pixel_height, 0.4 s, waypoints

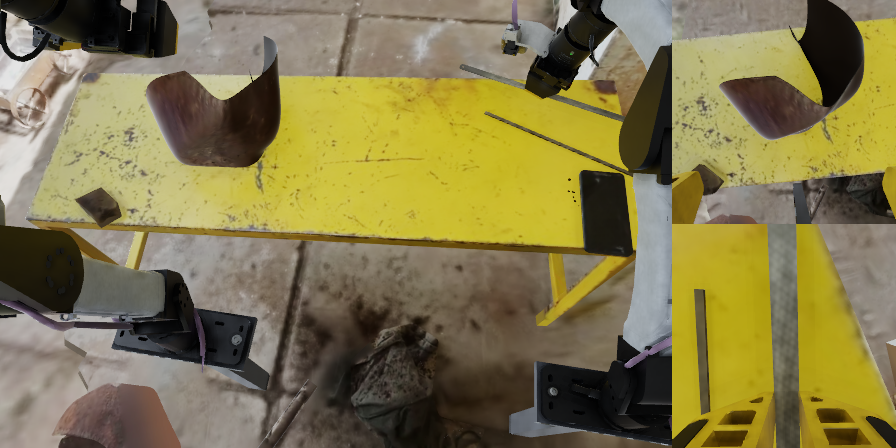R 299 669 587, -21 97 15, 50 -2 87, 12. L -284 390 448, 9 87 49, 99 -1 -16, 94. Camera 718, -7 89 44, 100 8 0

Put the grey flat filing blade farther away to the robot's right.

R530100016495498505488
